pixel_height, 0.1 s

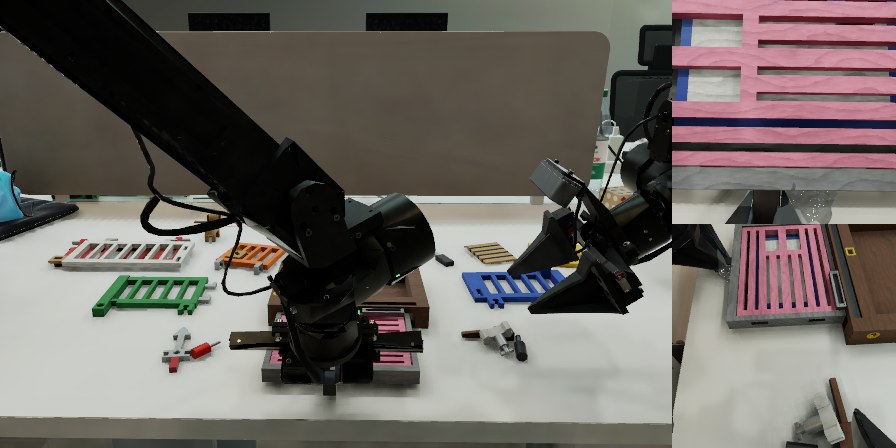R 198 248 529, -82 57 6, 8 1 100, 90. L -6 323 478, 2 85 53, 100 0 -3, 13. Camera 343, 0 32 95, 100 0 0

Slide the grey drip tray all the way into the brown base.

R529287095 L331376019500500500487
